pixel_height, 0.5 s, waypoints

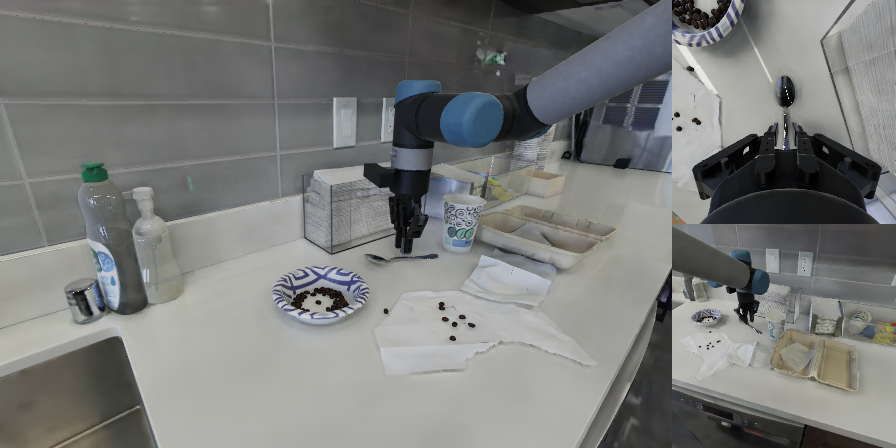R 142 279 619, 0 100 0, -24 0 97, 23. Camera 322, 0 36 93, 100 -1 0

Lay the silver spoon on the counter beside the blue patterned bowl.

R401252021500499500499
